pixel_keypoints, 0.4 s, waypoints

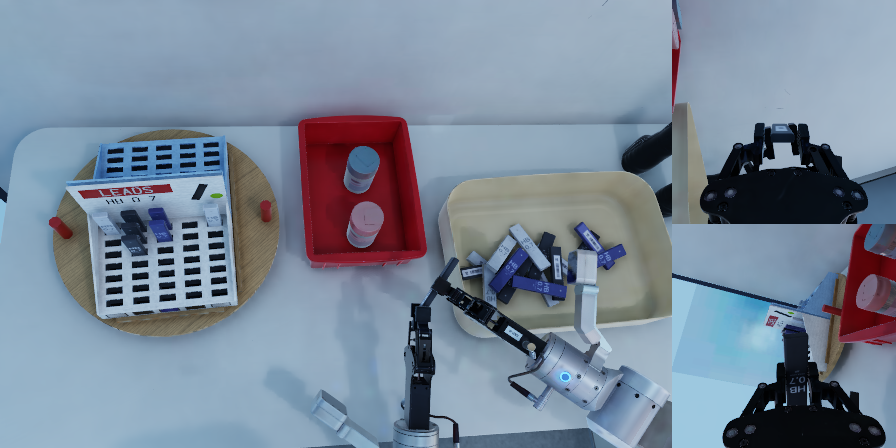R 138 82 718, -82 -55 17, 12 13 98, 19. L 107 119 718, 5 -100 3, 2 -3 -100, 29. Camera 868, 10 -35 -93

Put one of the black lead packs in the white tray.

R690678500609596509608596491 L581780500587641514582636485
